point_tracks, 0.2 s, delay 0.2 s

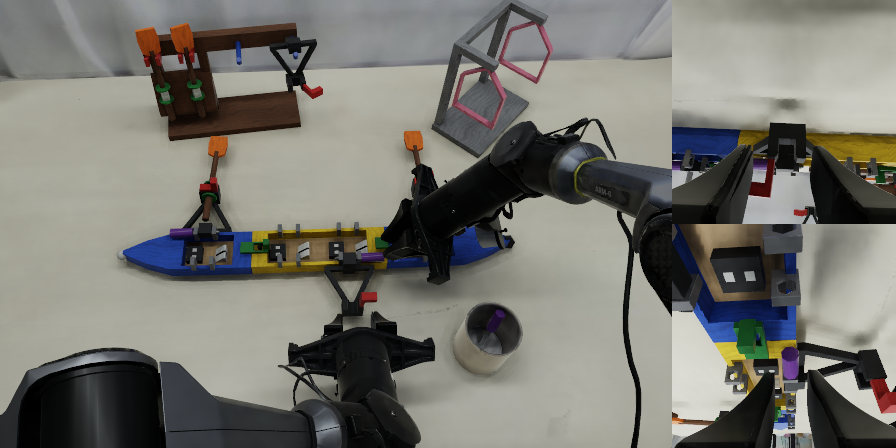R 78 28 734, -59 44 68, 4 85 -52, 20. L 28 128 690, -2 -28 96, -100 3 -1, 39. Camera 713, 2 -52 -85
0: (460.5, 202.8, 0.652)
1: (392.7, 231.9, 0.744)
2: (395.5, 257.9, 0.723)
10: (364.4, 377.6, 0.574)
11: (334.7, 326.1, 0.689)
12: (381.1, 324.7, 0.690)

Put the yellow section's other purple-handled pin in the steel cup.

0: (460.4, 202.9, 0.653)
1: (392.6, 232.4, 0.744)
2: (395.4, 257.7, 0.724)
10: (363.3, 374.5, 0.575)
11: (331.6, 322.8, 0.689)
12: (379.2, 321.0, 0.691)
